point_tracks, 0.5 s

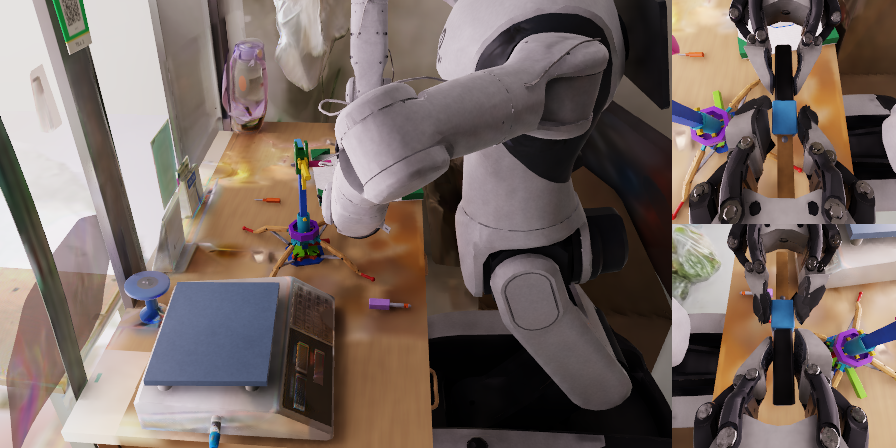R 55 -78 1234, -9 91 -41, -100 -7 6, 20. L 52 -57 1204, 8 -11 99, 100 3 -8, 24. Camera 825, 0 -82 -58
0: (365.5, 140.3, 1.283)
1: (370.9, 188.2, 1.232)
2: (352.3, 187.0, 1.235)
10: (358.5, 200.5, 1.085)
11: (371.5, 197.0, 1.202)
12: (350.5, 196.4, 1.206)

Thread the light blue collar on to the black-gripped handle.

0: (365.6, 140.3, 1.282)
1: (367.2, 187.9, 1.232)
2: (356.3, 187.2, 1.233)
10: (358.6, 199.3, 1.087)
11: (374.5, 196.1, 1.204)
12: (347.5, 195.5, 1.208)
